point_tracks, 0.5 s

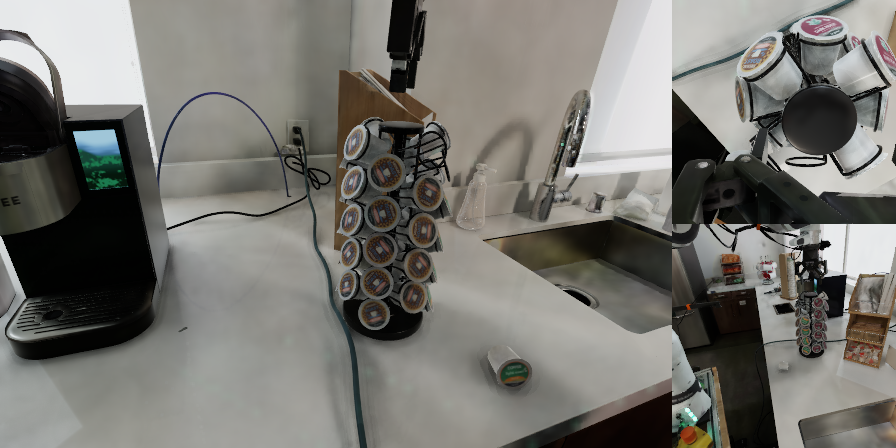R 93 -185 493, -5 91 42, 31 -39 87, 87. Camera 414, 3 -91 -41
0: (414.4, -10.5, 0.442)
1: (396.0, 94.0, 0.446)
2: (407.5, 89.2, 0.539)

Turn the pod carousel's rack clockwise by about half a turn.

0: (416.9, -13.5, 0.440)
1: (400.0, 91.2, 0.443)
2: (411.0, 87.5, 0.536)
